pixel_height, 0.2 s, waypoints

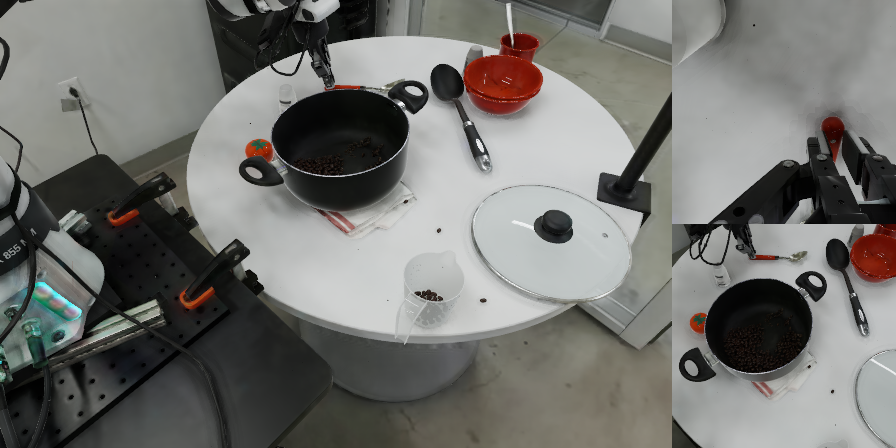R -39 562 942, 25 97 -2, 4 1 100, 13. Camera 589, -3 75 66, 100 4 0

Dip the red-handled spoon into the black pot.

R331083019500499498487
